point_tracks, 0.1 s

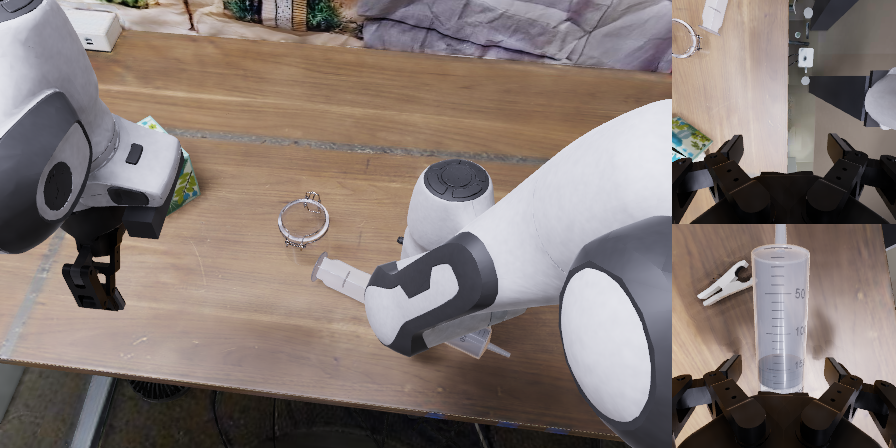R 127 135 938, 0 56 83, -49 72 -49, 85. L -222 44 670, 0 57 82, -11 81 -57, 85. Camera 885, 0 -55 -83
0: (431.2, 275.1, 0.839)
1: (435.5, 287.5, 0.964)
2: (405.6, 343.3, 0.913)
10: (91.6, 197.0, 0.572)
11: (112.0, 309.3, 0.641)
12: (141.7, 225.2, 0.700)

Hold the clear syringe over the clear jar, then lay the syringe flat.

0: (430.9, 274.9, 0.840)
1: (435.3, 287.1, 0.965)
2: (405.5, 342.8, 0.914)
